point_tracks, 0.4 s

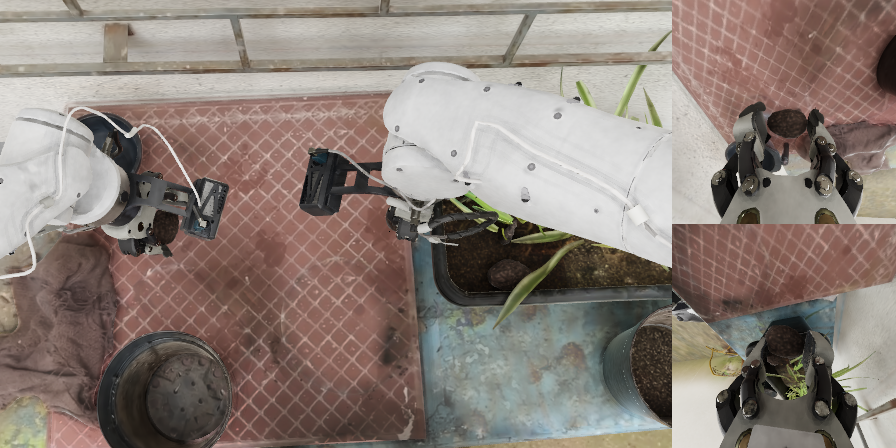R 89 -15 787, 0 27 96, 19 -95 26, 49. L -222 3 856, 27 24 93, -21 96 -19, 54. Camera 935, 0 -26 -97
0: (420.6, 179.4, 0.672)
1: (403.7, 239.0, 0.778)
2: (412.7, 185.6, 0.796)
10: (116.3, 202.1, 0.744)
11: (162.1, 253.2, 0.850)
12: (176.4, 200.2, 0.863)

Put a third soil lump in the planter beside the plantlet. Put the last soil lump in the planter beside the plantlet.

0: (432.6, 179.8, 0.669)
1: (415.3, 233.5, 0.778)
2: (421.3, 191.8, 0.792)
10: (116.3, 202.1, 0.744)
11: (163.6, 247.8, 0.851)
12: (175.0, 205.5, 0.862)
